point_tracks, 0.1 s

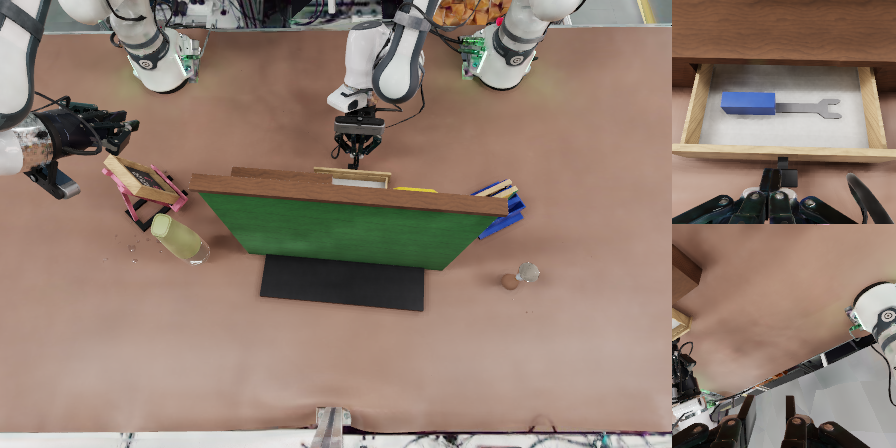R -403 -198 765, 36 -38 85, -81 -58 8, 26. L 55 -175 1110, -3 75 66, -100 -7 4, 0. Camera 1042, -2 -34 -94
0: (67.4, 131.9, 0.662)
1: (134.9, 127.1, 0.763)
2: (116.5, 113.8, 0.767)
10: (358.8, 121.3, 1.031)
11: (352.2, 160.9, 1.110)
12: (359.4, 161.4, 1.109)

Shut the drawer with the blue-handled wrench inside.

0: (67.3, 131.8, 0.662)
1: (134.9, 127.0, 0.763)
2: (116.5, 113.7, 0.766)
10: (354.3, 136.2, 1.037)
11: (348.2, 174.8, 1.115)
12: (355.3, 175.4, 1.114)
